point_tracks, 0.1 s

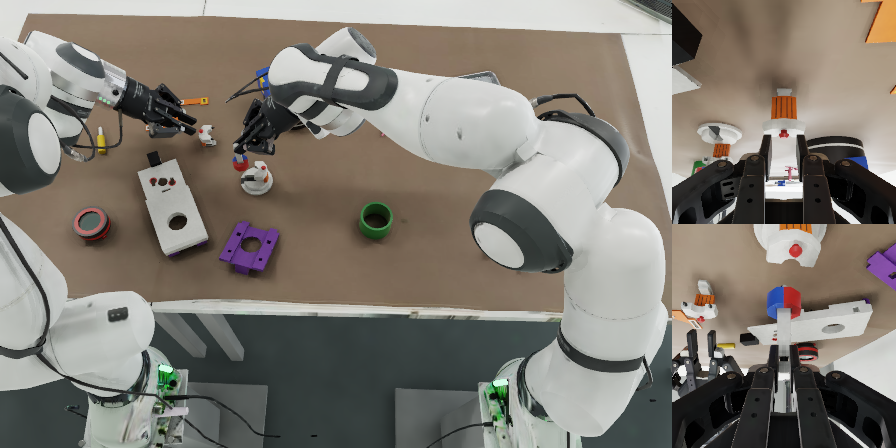R -196 -160 1073, -71 43 56, 20 88 -43, 12. L -328 -221 1171, 69 29 66, -6 -89 45, 25. Camera 1031, 2 -44 -90
0: (278.1, 114.3, 1.006)
1: (239.7, 140.0, 1.080)
2: (241.5, 152.7, 1.066)
10: (139.6, 101.9, 1.091)
11: (190.5, 117.5, 1.181)
12: (189.2, 133.6, 1.161)

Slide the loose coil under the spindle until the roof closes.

0: (278.9, 114.6, 1.004)
1: (240.7, 142.6, 1.076)
2: (241.8, 150.6, 1.067)
10: (139.6, 102.0, 1.091)
11: (191.1, 110.5, 1.190)
12: (188.6, 141.0, 1.152)
